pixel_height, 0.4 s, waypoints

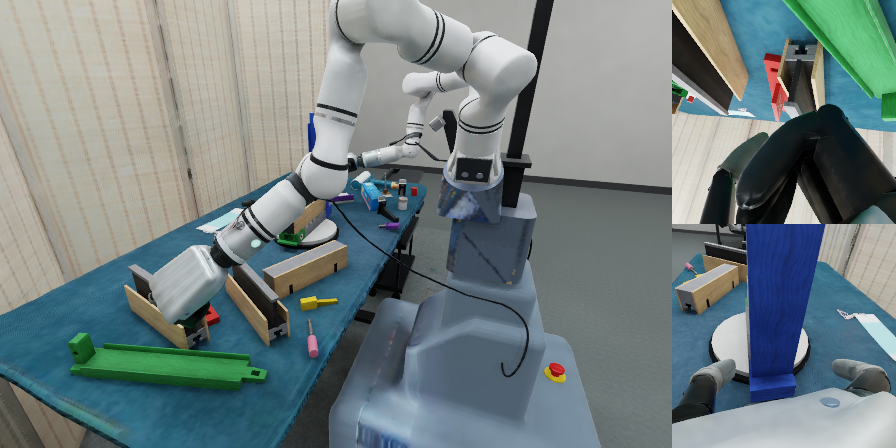R -31 349 1199, -54 38 -75, -83 -11 55, 86, tips -5 74 142, -13 147 152, -15 87 76, -34 79 72, -51 80 66. L -251 342 492, -38 59 71, -78 21 -59, 29, tips 2 92 123, 21 121 149, 21 87 84, 37 78 73, 54 80 67. Camera 486, 0 40 92, 100 1 0

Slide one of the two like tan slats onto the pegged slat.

R331181117512501496506t500500500i500499500 L169283151490500484506t500500499i500499500r500500500
